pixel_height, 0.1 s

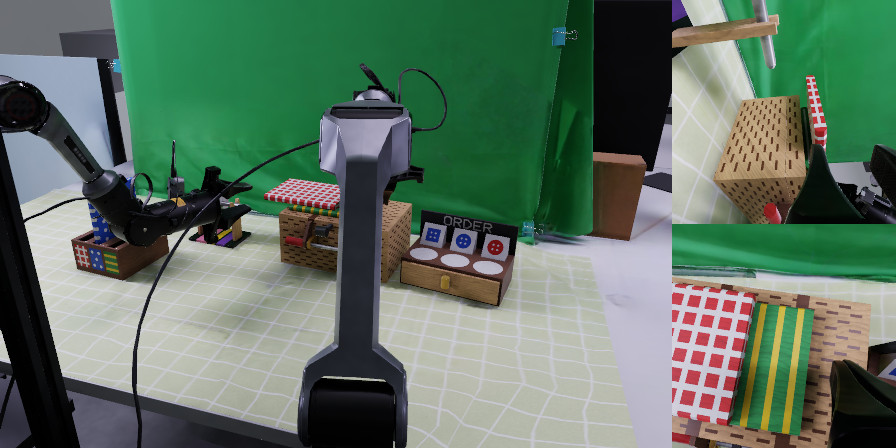R 91 346 942, 14 85 51, 96 1 -27, 0. L -176 352 953, 69 5 72, 13 -99 -5, 38. Camera 490, 0 39 92, 100 0 0

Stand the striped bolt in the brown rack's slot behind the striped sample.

L250198135498500492501
